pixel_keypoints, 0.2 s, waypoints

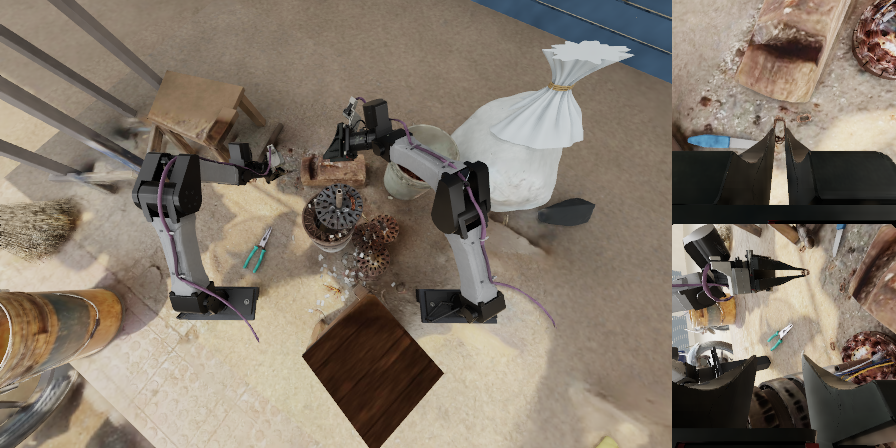R -22 -237 662, -88 -6 47, 47 -13 87, 47. L -230 -227 823, 73 -27 63, 38 92 -4, 10. Camera 884, 0 -24 -97

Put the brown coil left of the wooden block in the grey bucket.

R524392495488395498495399486 L427413417459414398458408395
